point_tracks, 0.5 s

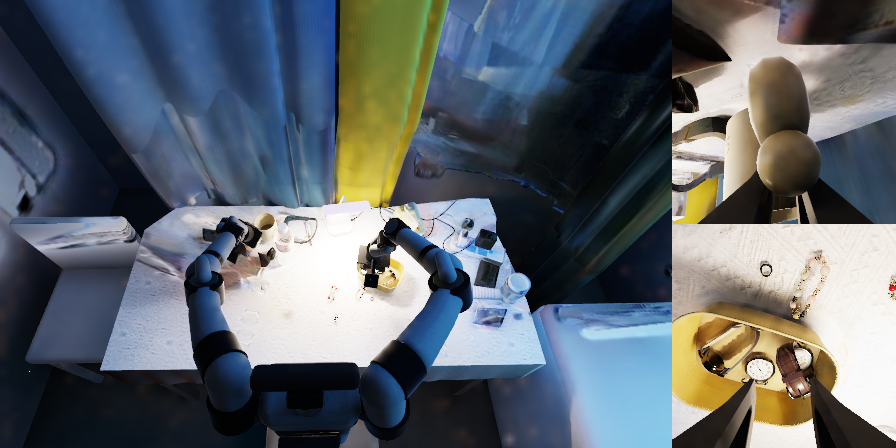R 120 151 1278, -1 56 83, -99 -14 8, 34. L -297 37 1388, 12 5 99, -86 -49 13, 13. Camera 1267, 1 -55 -83
0: (375.3, 251.0, 1.179)
1: (379.9, 270.3, 1.276)
2: (363.8, 267.8, 1.280)
10: (242.5, 233.3, 1.269)
11: (250.6, 232.0, 1.390)
12: (258.2, 236.5, 1.386)

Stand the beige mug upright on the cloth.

0: (375.3, 251.0, 1.179)
1: (379.9, 270.2, 1.276)
2: (363.7, 267.8, 1.280)
10: (241.8, 233.2, 1.268)
11: (251.4, 232.4, 1.388)
12: (256.0, 235.0, 1.386)
